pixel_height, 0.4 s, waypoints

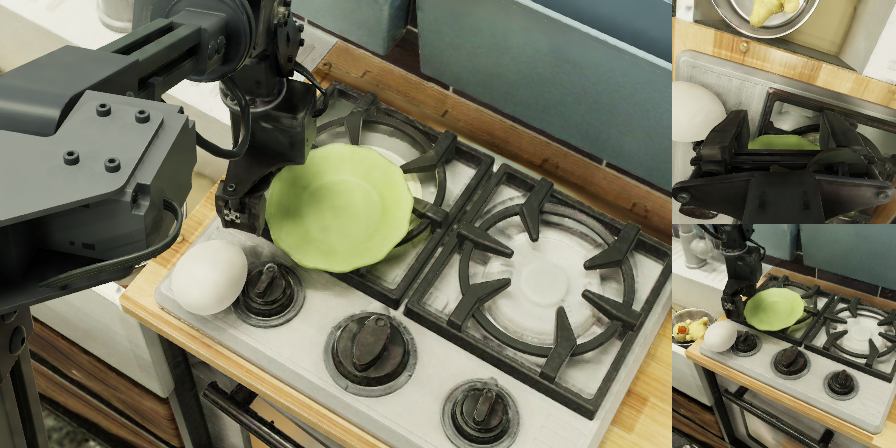R -51 565 391, 0 100 -2, 28 2 96, 56. Camera 598, 0 84 53, 100 0 0

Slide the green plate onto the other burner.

R298184034502500500501
